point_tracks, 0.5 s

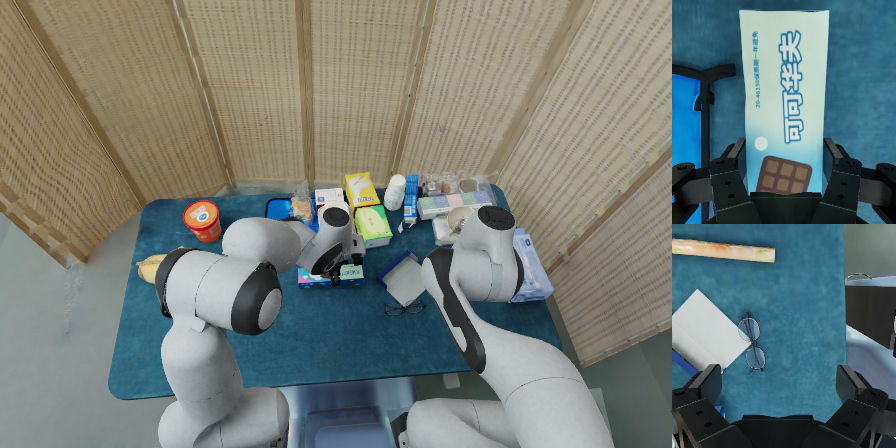R 293 169 1006, -3 56 83, -4 83 -56, 85. L -8 160 1263, -3 55 84, 10 83 -54, 53. Camera 1225, 3 -54 -84
0: (463.1, 267.7, 0.907)
1: (446.6, 271.0, 1.036)
2: (451.7, 308.4, 0.977)
10: (334.4, 255.5, 1.163)
11: (334.6, 283.5, 1.244)
12: (332.4, 263.2, 1.283)

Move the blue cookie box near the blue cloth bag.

10: (334.2, 257.2, 1.192)
11: (334.2, 284.4, 1.273)
12: (332.4, 264.5, 1.313)
